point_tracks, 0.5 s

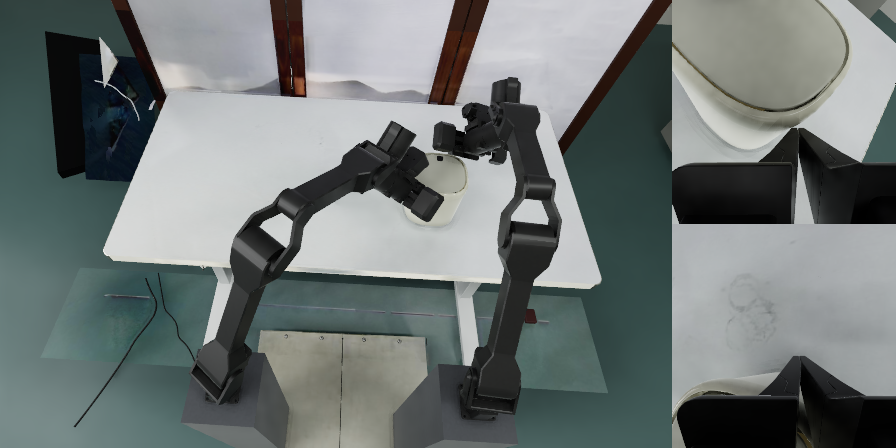R 283 -177 1003, -34 7 94, 93 15 32, 0. L 191 -57 926, 66 24 71, 55 50 -67, 0. Camera 864, 2 -54 -84
0: (485.2, 138.8, 0.891)
1: (448.4, 150.8, 1.000)
2: (455.3, 152.5, 1.007)
10: (390.5, 182.3, 0.840)
11: (423.6, 200.8, 0.919)
12: (417.4, 196.6, 0.933)

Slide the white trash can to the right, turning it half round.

0: (485.8, 136.6, 0.901)
1: (449.3, 147.6, 1.010)
2: (456.1, 149.2, 1.017)
10: (386.7, 185.9, 0.832)
11: (420.7, 203.8, 0.911)
12: (414.6, 199.6, 0.924)
